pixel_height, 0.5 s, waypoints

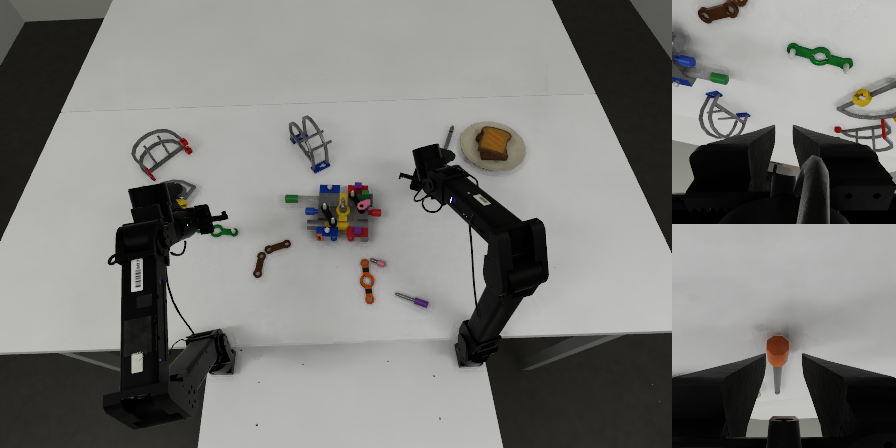R 244 873 611, 20 80 57, -94 -1 33, 32. L -309 735 431, 13 75 65, -98 20 -4, 17. Camera 908, -2 87 49, 100 2 0

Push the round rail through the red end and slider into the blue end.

R434182038502502498501 L205217173500500500501
